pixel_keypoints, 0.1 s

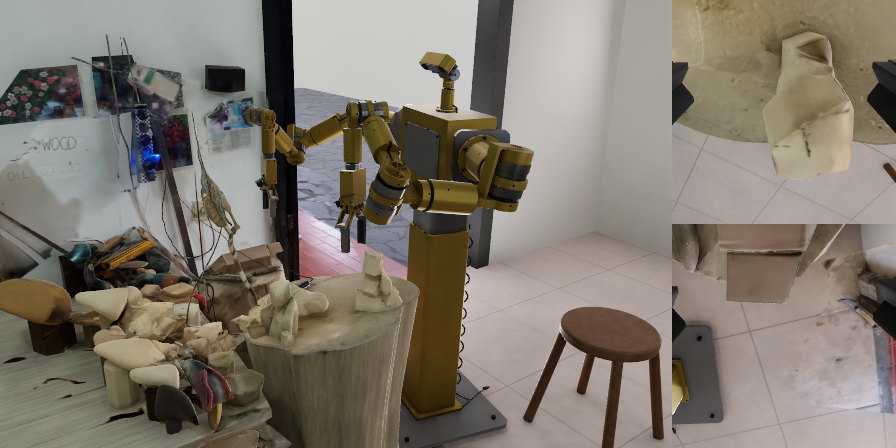R -260 -38 2306, -2 95 33, -36 -31 88, 91. L 50 70 1657, 2 97 23, 47 -21 86, 87. Camera 841, 0 -94 -34

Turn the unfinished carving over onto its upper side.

R433441500 L506489488507536502491557497
